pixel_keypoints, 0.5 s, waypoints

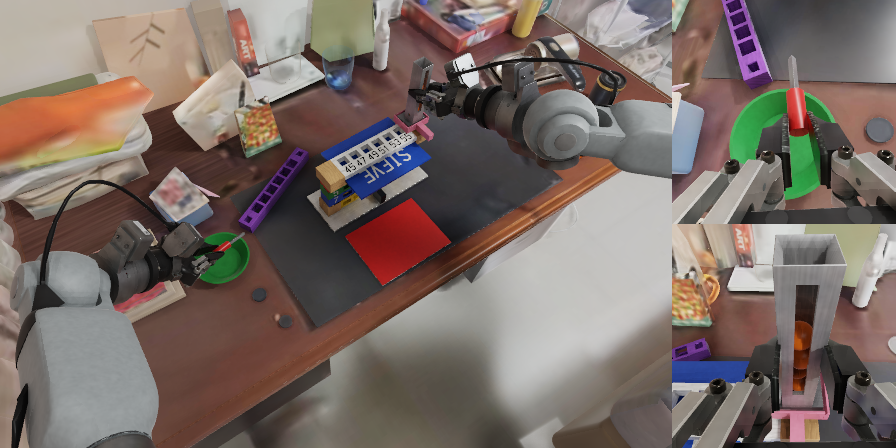R 157 -256 832, -51 -38 77, 82 -49 30, 26. L -219 51 802, 38 -8 92, 71 67 -23, 12. Camera 814, -1 -52 -86

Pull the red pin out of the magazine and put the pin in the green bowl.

R627316500577304505585298495 L326564530377556528370547525
